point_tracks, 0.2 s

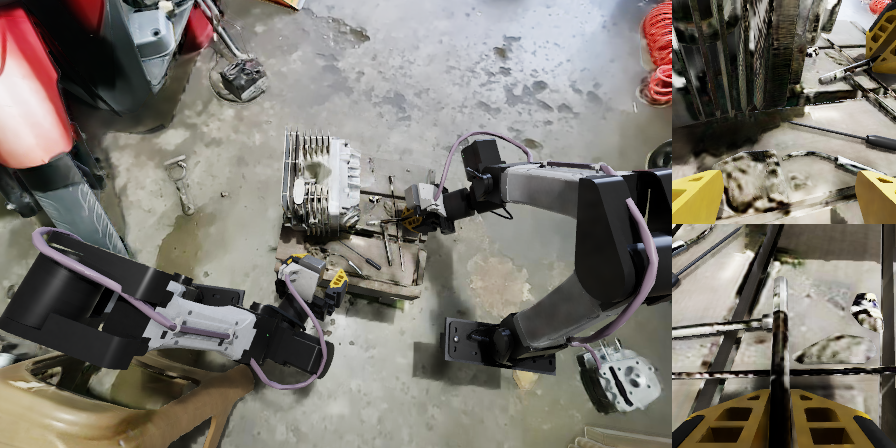R 152 -10 743, -79 26 56, -8 -94 32, 8. L -27 85 687, 45 -66 61, 89 37 -26, 69. Camera 1054, 0 -29 -96
0: (463.4, 203.2, 0.676)
1: (408.4, 225.8, 0.739)
2: (406.5, 213.4, 0.748)
10: (290.0, 317.1, 0.615)
11: (342.3, 276.2, 0.676)
12: (302.5, 258.2, 0.699)

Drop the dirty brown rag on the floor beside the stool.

0: (463.4, 203.2, 0.676)
1: (408.1, 224.0, 0.740)
2: (406.8, 215.1, 0.746)
10: (285.9, 311.7, 0.631)
11: (336.1, 273.2, 0.698)
12: (297.2, 254.2, 0.714)
